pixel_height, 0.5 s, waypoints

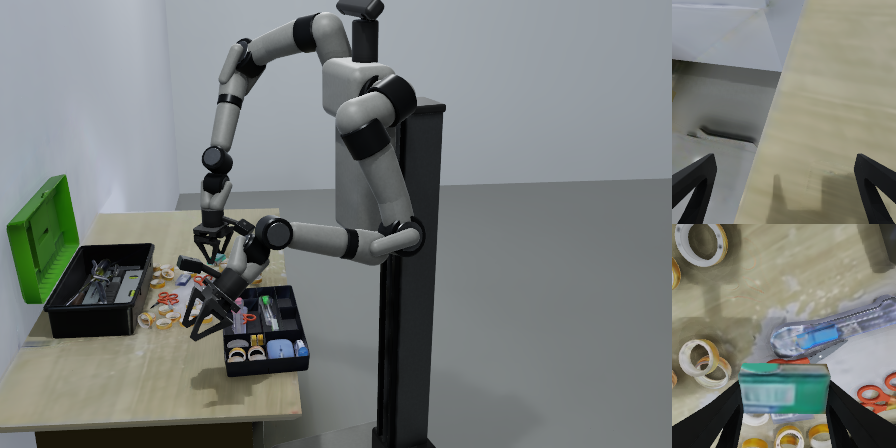R -314 750 1811, 0 100 1, -34 1 -94, 49. L -277 685 1294, -64 66 -38, -36 18 92, 89. Base. Camera 836, 0 34 94, 100 0 0

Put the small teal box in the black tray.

R231270085501566501458 L192328151500500500500 B500500500
